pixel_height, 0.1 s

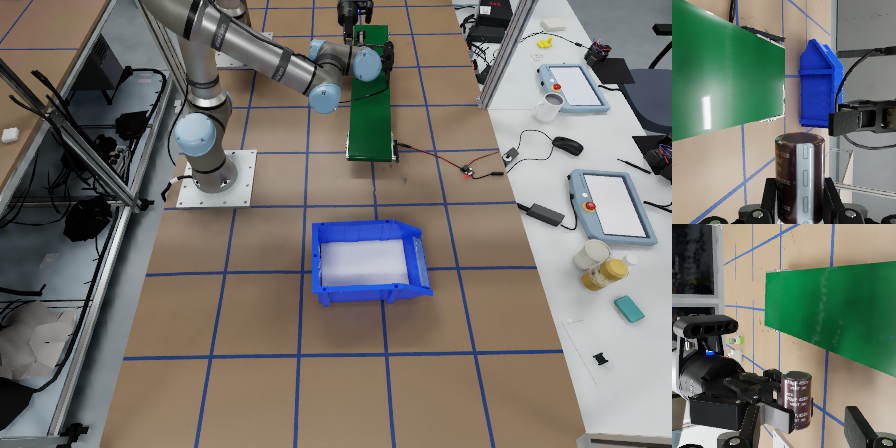R 68 729 1076, -1 49 87, 1 87 -49, 60. L 35 764 1145, 1 38 -92, 0 -92 -38, 31. Camera 991, -1 87 49, 100 1 0

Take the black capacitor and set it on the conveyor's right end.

R359053261502500501499 L349052226500499500470
